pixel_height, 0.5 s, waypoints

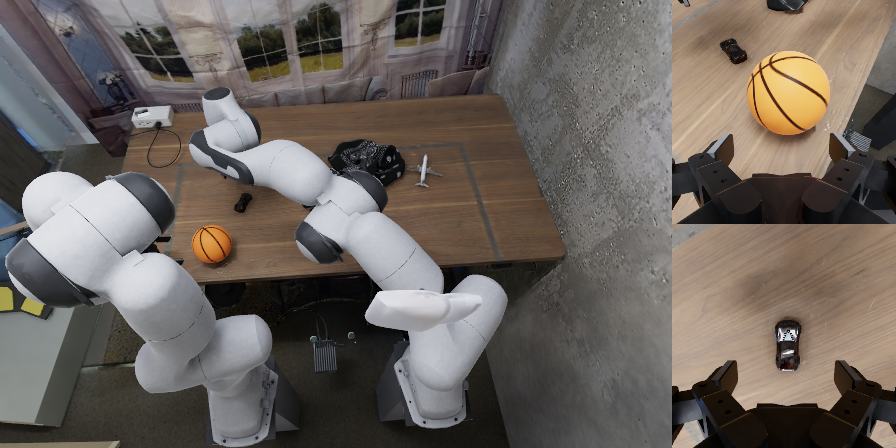R -326 1017 770, -5 100 -8, 94 2 -34, 85. L -480 1015 518, 58 71 41, 58 -1 -81, 85. Camera 1129, -1 86 51, 100 1 0

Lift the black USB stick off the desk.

R241178107501501497501 L174250114500500500501
